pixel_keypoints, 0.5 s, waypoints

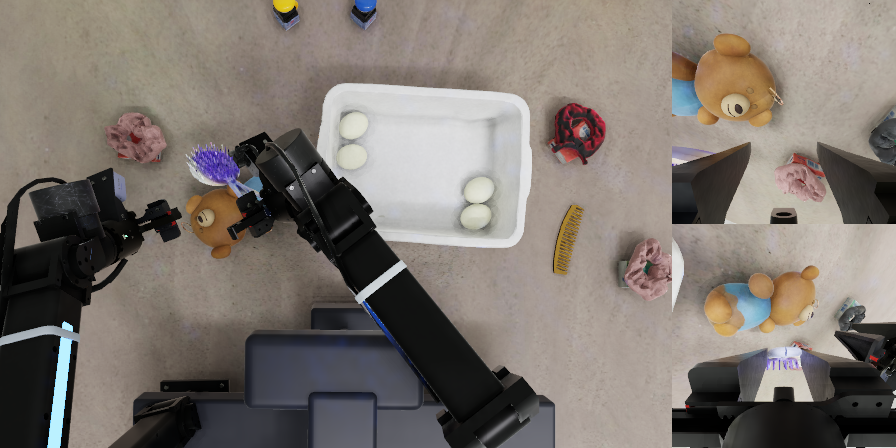R -120 -32 673, -59 -4 81, -72 48 -50, 35. L -298 1 713, 9 -21 97, -93 33 16, 63. Camera 853, 2 -2 -100

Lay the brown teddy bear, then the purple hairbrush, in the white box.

R460467491423461477413470503 L276529500297514501342487500
